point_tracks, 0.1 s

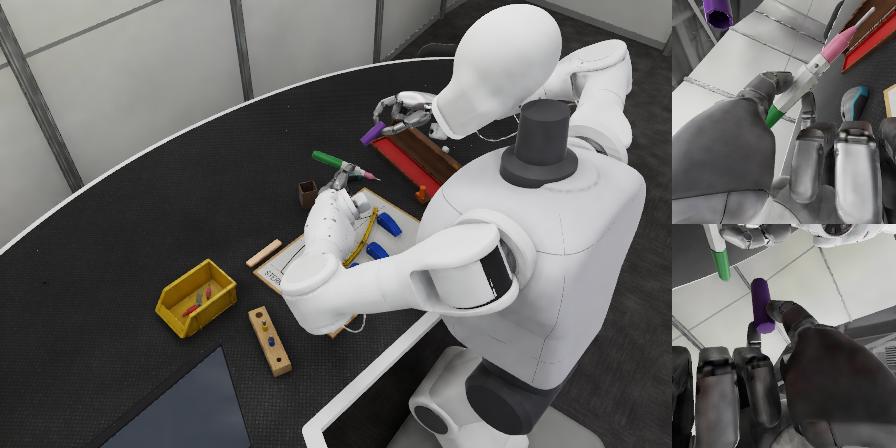R 114 -247 1359, -76 64 8, 57 73 -38, 19, tips -50 -83 194, -48 -110 195, -28 -79 95, -8 -80 88, 11 -87 81. L 40 -147 1427, 56 -68 46, -27 38 89, 17, tips -46 87 188, -47 115 190, -26 85 90, -5 87 85, 13 92 75. Camera 1111, 0 -69 -73
0: (417.0, 96.3, 1.349)
1: (376.1, 122.4, 1.366)
2: (385.2, 132.3, 1.352)
3: (-0.050, -0.083, 0.194)
4: (-0.048, -0.110, 0.195)
5: (-0.028, -0.079, 0.095)
6: (-0.008, -0.080, 0.088)
7: (0.011, -0.087, 0.081)
10: (325.4, 198.9, 1.372)
11: (349.0, 172.4, 1.443)
12: (353.1, 166.1, 1.411)
13: (-0.046, 0.087, 0.188)
14: (-0.047, 0.115, 0.190)
15: (-0.026, 0.085, 0.090)
16: (-0.005, 0.087, 0.085)
17: (0.013, 0.092, 0.075)

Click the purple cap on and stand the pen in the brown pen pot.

0: (417.0, 96.3, 1.349)
1: (378.2, 124.8, 1.363)
2: (382.9, 129.9, 1.355)
10: (330.1, 207.3, 1.361)
11: (345.3, 171.5, 1.420)
12: (346.1, 167.7, 1.402)
13: (-0.046, 0.086, 0.188)
